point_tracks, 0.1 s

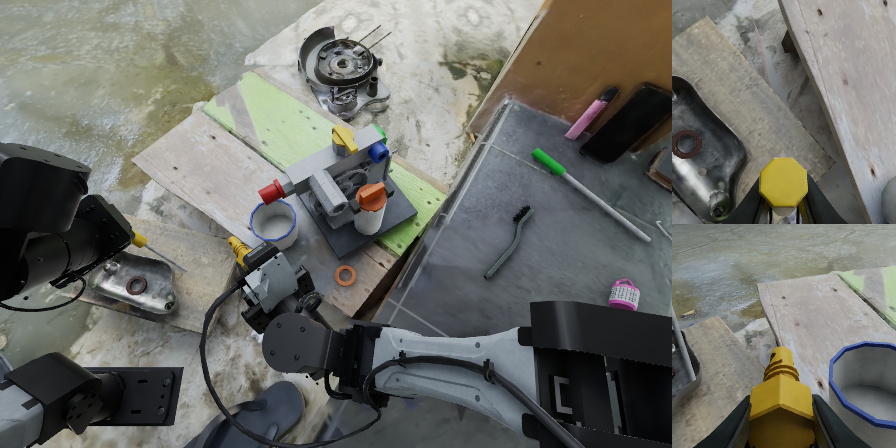R -129 60 478, -65 -58 49, 75 -58 32, 28. L -307 8 440, -14 -14 98, 81 -59 3, 15. Camera 692, 0 -39 -92
0: (297.4, 320.9, 0.419)
1: (237.6, 273.1, 0.470)
2: (263.8, 253.8, 0.485)
10: (53.8, 249.0, 0.323)
11: (127.3, 222.6, 0.441)
12: (106.5, 237.4, 0.440)

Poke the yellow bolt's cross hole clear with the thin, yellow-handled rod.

0: (320.3, 322.6, 0.433)
1: (274.2, 254.3, 0.469)
2: (286.3, 248.8, 0.477)
10: (50.2, 286.9, 0.298)
11: (111.7, 222.4, 0.400)
12: (101.8, 232.2, 0.404)
